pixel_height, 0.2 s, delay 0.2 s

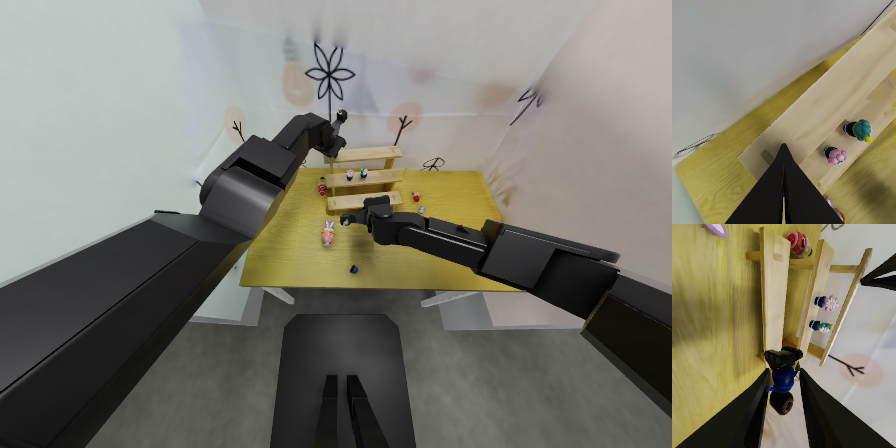R 119 489 348, 3 60 80, -15 -79 60, 33. L -2 464 561, 31 86 41, 79 1 -61, 0. Base. Camera 642, 0 87 50, 100 0 0

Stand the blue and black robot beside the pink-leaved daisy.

R355191168517448457468 L335159163496499501500 B500500500
